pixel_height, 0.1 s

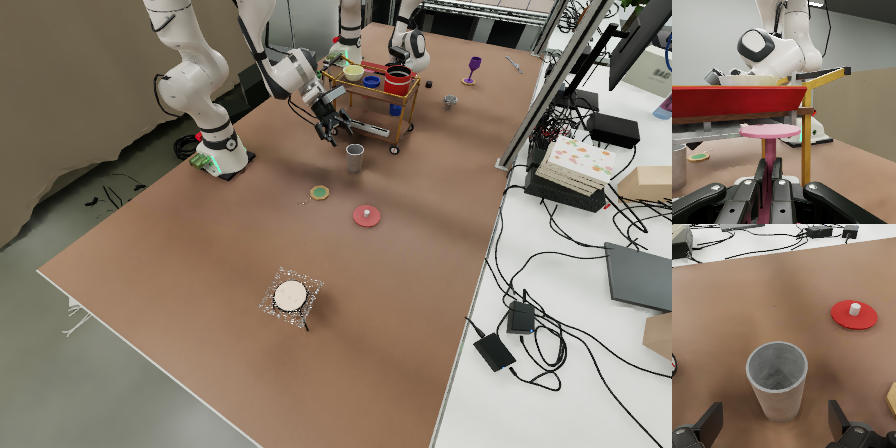R 23 669 895, 56 64 -53, -69 0 -72, 88. L 137 609 1247, -81 -5 -59, -59 0 81, 9. Camera 780, -1 80 60, 100 1 0

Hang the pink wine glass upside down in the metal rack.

R344141111500500500499 L369081166498498503491
